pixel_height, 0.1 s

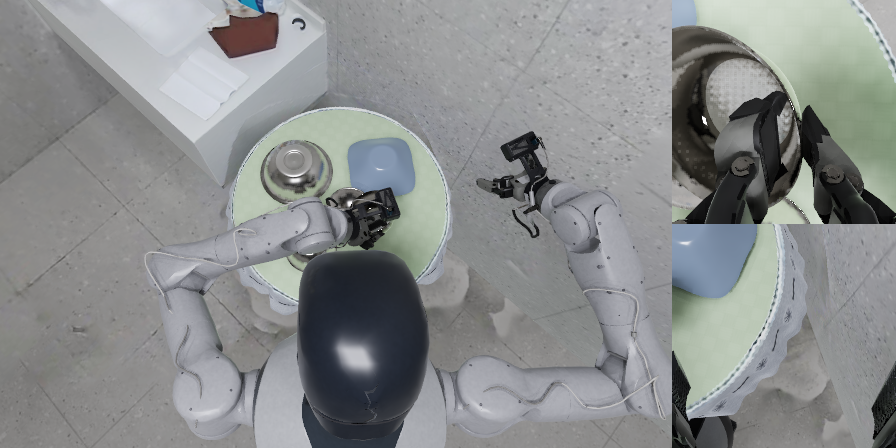R 368 909 441, -36 62 70, 89 0 46, 120. L 92 1002 323, 62 76 20, 30 1 -95, 8. Camera 1142, -1 95 32, 100 1 0

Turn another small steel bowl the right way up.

R500170233500500500501 L380234135503504504492
